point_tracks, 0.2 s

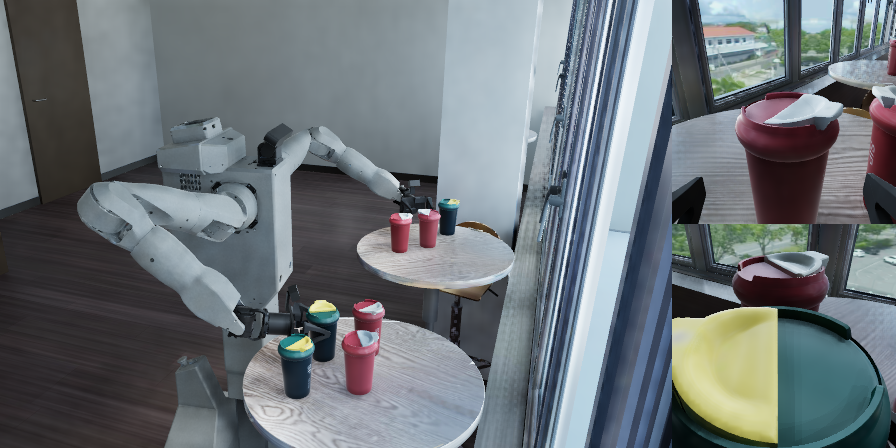R -35 266 1540, 97 8 22, 18 32 -93, 89. L 342 -54 2360, 25 31 -92, -97 9 -23, 89. Base. Head 0 32. Camera 871, 0 -94 -34
0: (276.8, 324.0, 1.514)
1: (319.3, 316.3, 1.591)
2: (326.1, 336.5, 1.490)
10: (410.6, 202.2, 2.470)
11: (408.9, 211.7, 2.348)
12: (434.3, 209.3, 2.373)
base: (0.000, 0.000, 0.000)
head: (0.000, 0.558)

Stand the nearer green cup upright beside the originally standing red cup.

0: (275.1, 324.9, 1.513)
1: (317.7, 317.5, 1.591)
2: (324.2, 338.1, 1.489)
10: (410.6, 202.2, 2.470)
11: (408.8, 211.7, 2.347)
12: (434.5, 209.2, 2.373)
head: (0.000, 0.559)
